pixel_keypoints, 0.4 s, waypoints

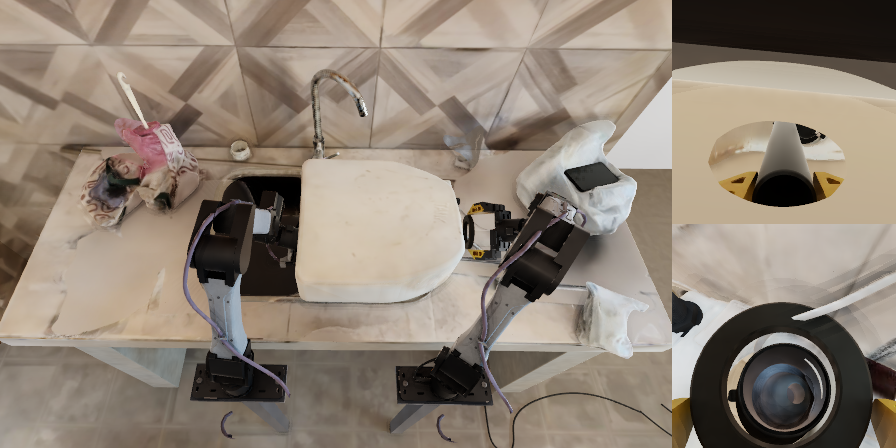R 362 21 1060, -65 5 76, -1 100 -7, 90. L -23 60 1061, 92 24 30, 0 -79 62, 27. Camera 979, 0 -54 -84

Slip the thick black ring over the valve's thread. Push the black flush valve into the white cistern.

R681508495636486496637537497 L450517508493525501492540510
